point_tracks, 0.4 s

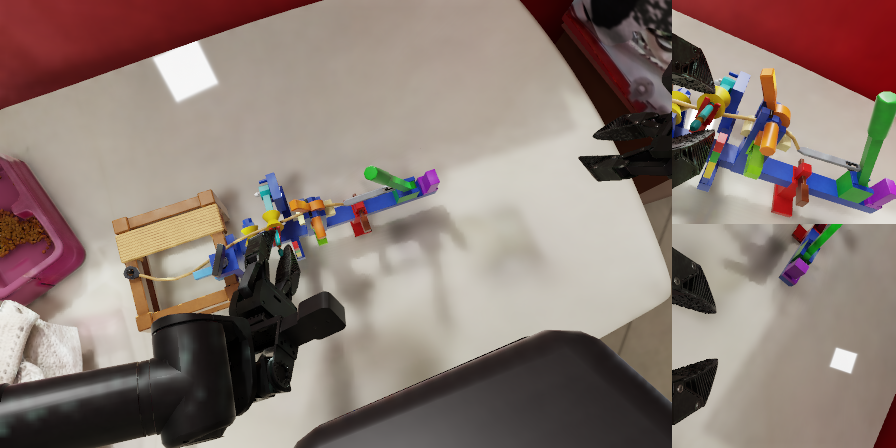R 386 -113 751, -40 -7 91, 59 -78 20, 43. L -92 29 792, 5 -66 75, 55 65 53, 35. Camera 942, 0 -24 -97
0: (672.2, 142.8, 0.641)
1: (581.2, 165.1, 0.744)
2: (601.5, 133.6, 0.757)
10: (266.2, 300.2, 0.701)
11: (288.7, 252.9, 0.806)
12: (267.5, 231.0, 0.777)

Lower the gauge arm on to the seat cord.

0: (672.1, 142.9, 0.641)
1: (581.0, 165.4, 0.744)
2: (601.6, 133.5, 0.757)
10: (277.5, 317.1, 0.742)
11: (293.6, 265.9, 0.843)
12: (273.1, 247.3, 0.810)
